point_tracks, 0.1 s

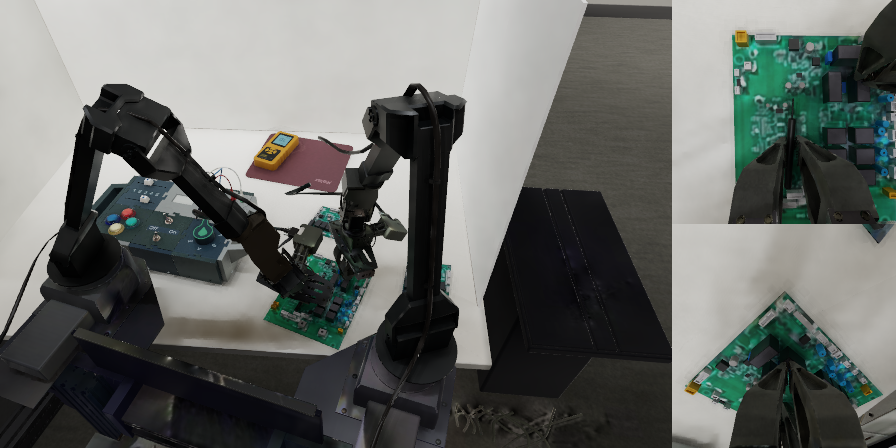R 21 109 982, -9 75 66, 38 64 -67, 0. L -64 146 971, 18 34 92, 91 29 -28, 7. Camera 819, 0 -69 -72
0: (352.2, 234.0, 0.903)
1: (344.1, 272.0, 0.988)
2: (347.8, 278.7, 0.975)
10: (290.1, 280.4, 0.860)
11: (311.3, 295.6, 0.967)
12: (299.7, 291.2, 0.975)

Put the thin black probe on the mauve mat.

0: (352.2, 235.1, 0.904)
1: (344.2, 273.1, 0.990)
2: (347.8, 279.8, 0.976)
10: (289.5, 278.7, 0.858)
11: (308.7, 293.6, 0.966)
12: (300.1, 290.4, 0.972)
